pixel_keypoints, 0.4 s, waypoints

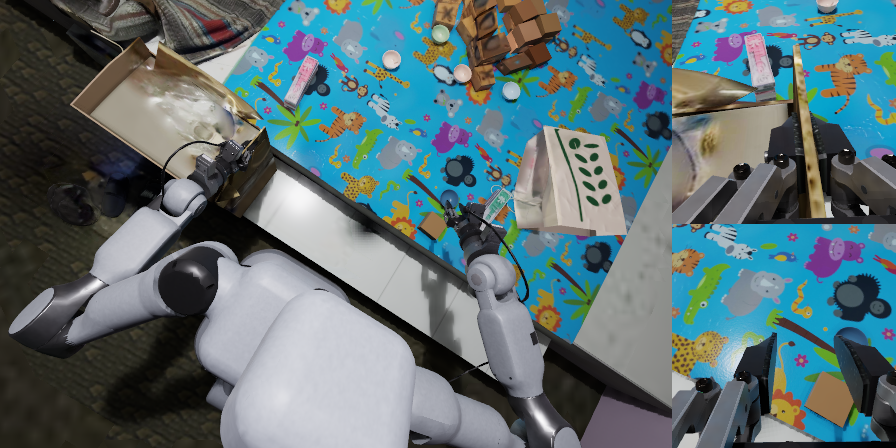R 353 -59 952, 3 -56 83, 98 17 8, 41. L -250 -251 977, 41 -63 66, 81 58 4, 5. Camera 1253, 11 -9 -99

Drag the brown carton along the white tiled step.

R630496484603468491619465489 L403413493430386493425382493
